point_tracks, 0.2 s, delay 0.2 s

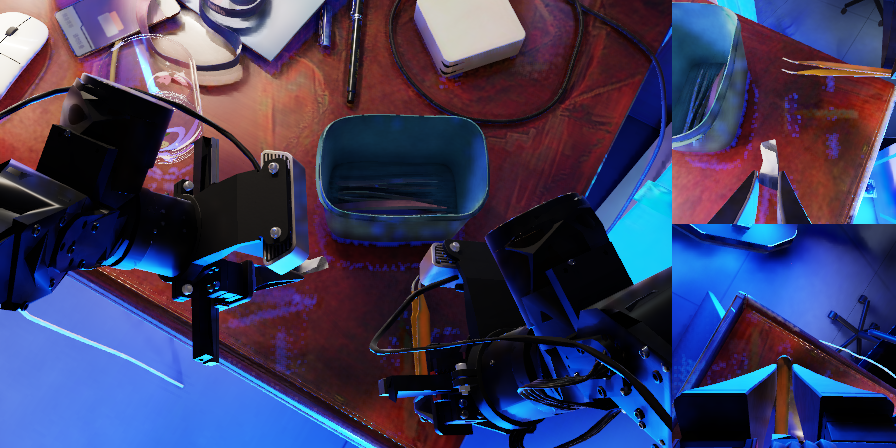R 72 133 632, -45 34 82, -89 -8 -45, 11. L -37 32 667, 75 21 63, 5 93 -37, 12. Camera 689, 4 -36 -93
0: (539.7, 372.5, 0.533)
1: (451.2, 405.3, 0.639)
2: (415.9, 405.9, 0.625)
10: (150.6, 233.2, 0.591)
11: (288.3, 284.8, 0.661)
12: (287.1, 245.5, 0.673)

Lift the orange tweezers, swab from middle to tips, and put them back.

0: (448.9, 358.0, 0.556)
1: (442.1, 389.3, 0.669)
2: (409.1, 390.8, 0.668)
10: (22.5, 223.1, 0.600)
11: (176.5, 272.2, 0.664)
12: (178.1, 238.3, 0.674)
